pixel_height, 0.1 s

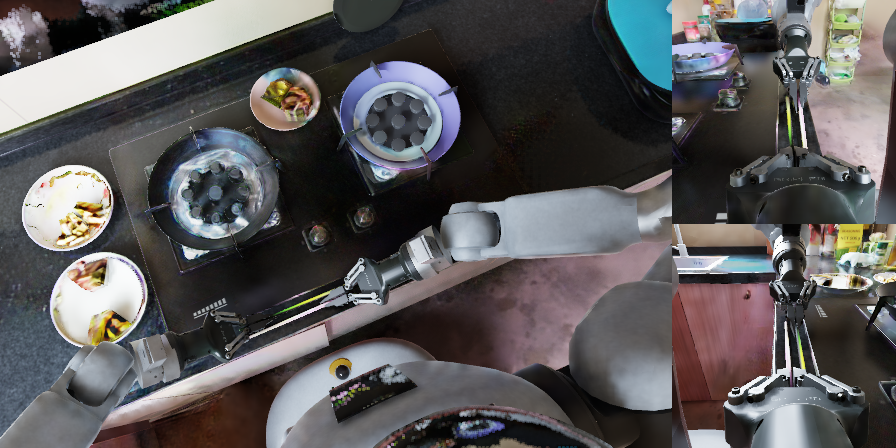R -21 943 126, -84 42 -34, -38 0 93, 5. L -115 944 103, 83 42 36, 40 0 -92, 4. Camera 952, 0 96 28, 100 0 0

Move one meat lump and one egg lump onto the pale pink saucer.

R325304009500499500513 L273317007500501500514
